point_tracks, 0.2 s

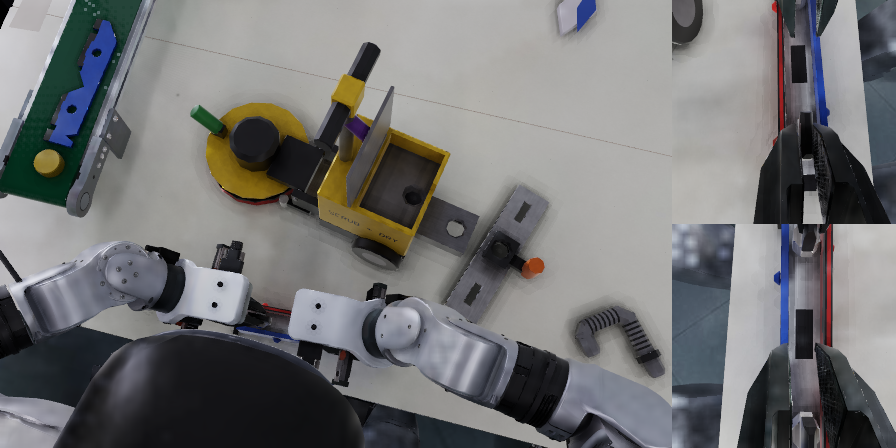R -13 123 698, -54 14 83, 19 -94 28, 13. L -87 104 701, 70 33 63, -21 94 -26, 6. Camera 761, 0 -28 -96
0: (390.1, 335.4, 0.598)
1: (321.4, 349.3, 0.693)
2: (327.1, 319.9, 0.703)
10: (163.8, 288.1, 0.625)
11: (254.9, 328.4, 0.697)
12: (260.7, 305.2, 0.704)

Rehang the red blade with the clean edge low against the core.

0: (397.4, 326.7, 0.596)
1: (326.2, 340.8, 0.690)
2: (331.9, 312.1, 0.699)
10: (162.3, 290.0, 0.627)
11: (252.3, 327.6, 0.702)
12: (256.6, 310.1, 0.707)
